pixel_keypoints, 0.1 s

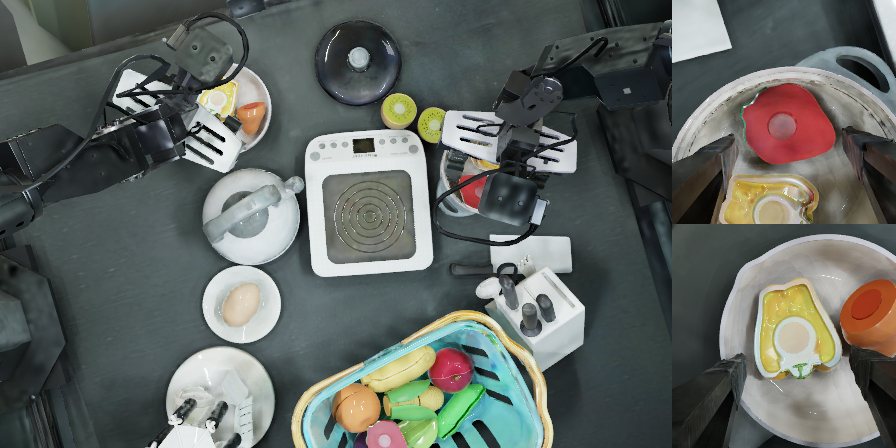R -159 -146 757, 21 -38 90, 83 55 4, 56. L 183 -53 759, -12 44 89, -97 -22 -2, 59. Camera 788, 0 -3 -100

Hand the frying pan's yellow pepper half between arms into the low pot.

R334363507353306507400350506 L678364505614433505668450507
